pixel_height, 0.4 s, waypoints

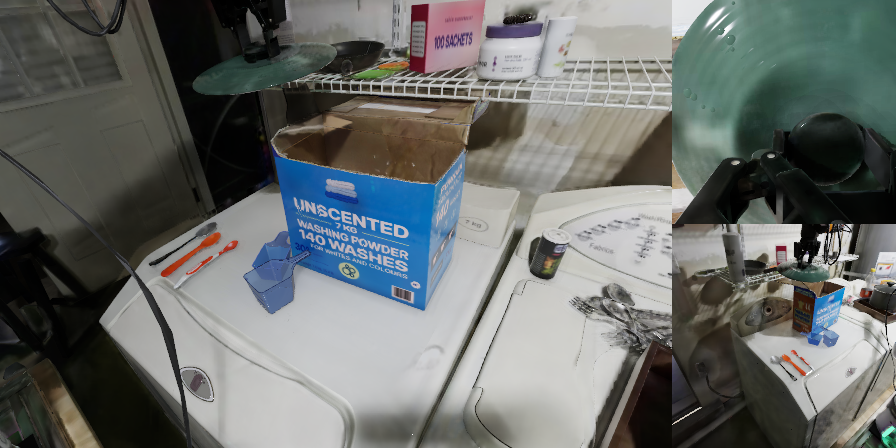R -129 53 607, 9 99 11, -81 1 58, 56. Camera 453, -4 55 83, 100 8 0

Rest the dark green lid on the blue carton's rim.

R350056389507493497460
